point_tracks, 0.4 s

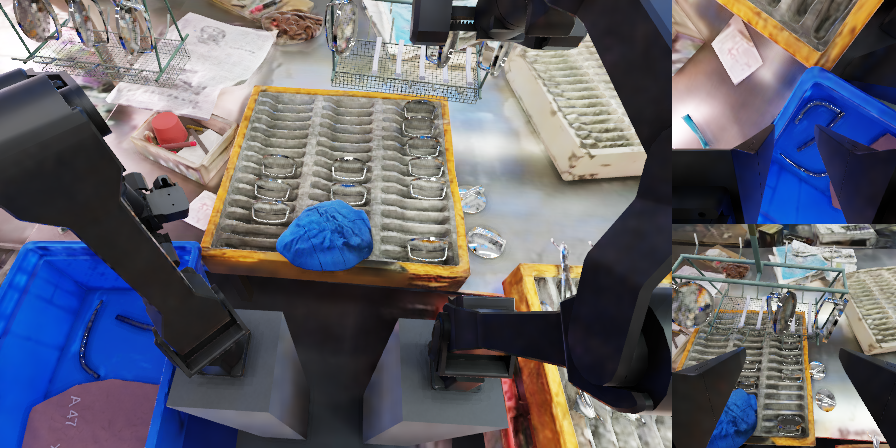R 181 -247 470, 5 -26 96, 100 5 -3, 86. L -330 26 672, -8 35 93, 48 83 -27, 37. Camera 737, 1 -54 -84
0: (516.6, 2.5, 0.354)
1: (435.2, 31.0, 0.472)
2: (518.2, 33.8, 0.468)
10: (127.7, 213.5, 0.560)
11: (162.7, 251.2, 0.664)
12: (152.1, 225.3, 0.679)

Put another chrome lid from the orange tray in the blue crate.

0: (516.6, 2.6, 0.354)
1: (435.2, 30.9, 0.471)
2: (518.2, 33.8, 0.468)
10: (145.9, 202.4, 0.571)
11: (176.3, 240.9, 0.676)
12: (168.1, 214.5, 0.692)
